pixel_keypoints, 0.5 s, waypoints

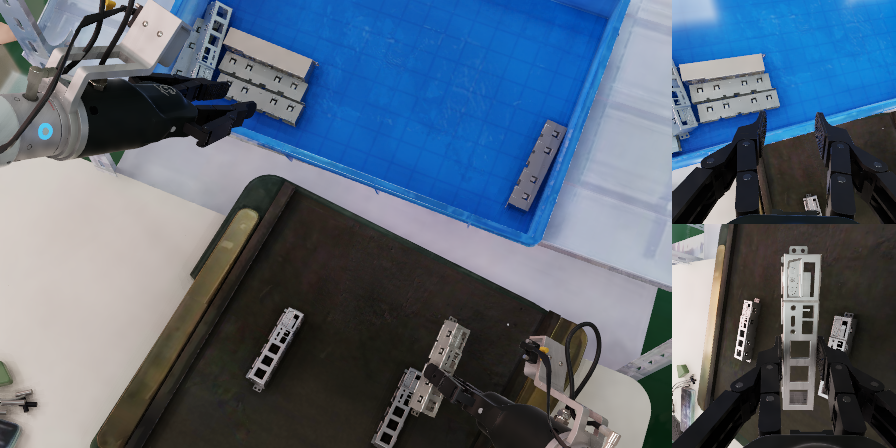R 136 199 1085, -44 -23 87, 75 43 50, 28. L -115 -140 939, 56 -20 80, 74 56 -38, 39. Camera 1285, 0 -39 -92

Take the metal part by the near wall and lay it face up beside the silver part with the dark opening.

R643802543604774561630795541 L343289559402282580356243556
